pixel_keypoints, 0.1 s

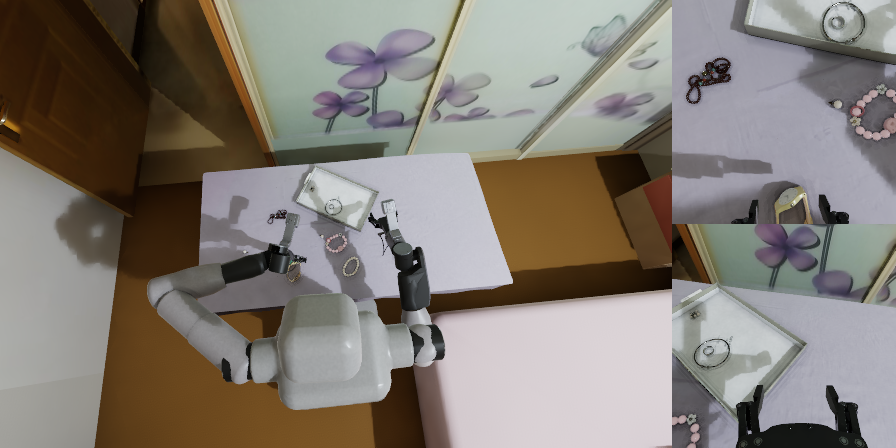R 175 -40 1229, -16 -55 82, 97 -23 4, 70. L -166 128 1238, 5 11 99, 98 19 -7, 69. Camera 1285, -1 -32 -95

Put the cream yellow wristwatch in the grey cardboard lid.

R554511500533489500558480500 L450556500470560500444553500
